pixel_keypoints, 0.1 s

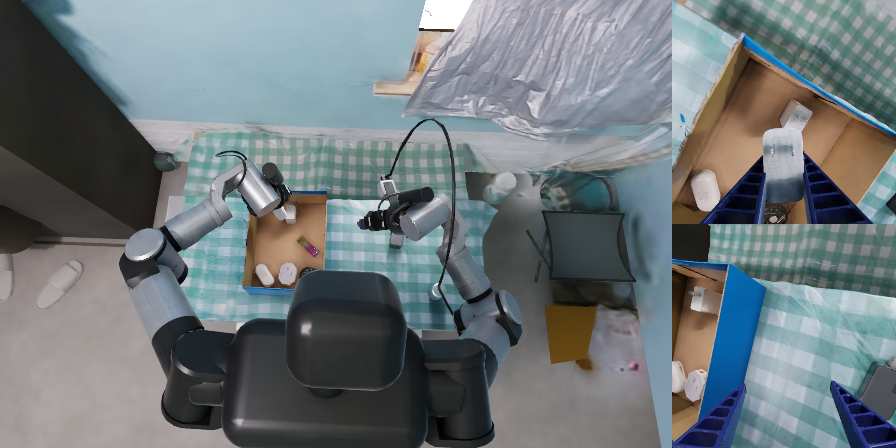R 101 -7 1246, -42 -3 91, 90 -12 41, 75. L -176 -53 1258, 2 7 100, 86 -50 2, 29. Camera 1341, 0 -31 -95

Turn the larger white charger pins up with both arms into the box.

R559502516528503524554502514 L435473518440474516434480515
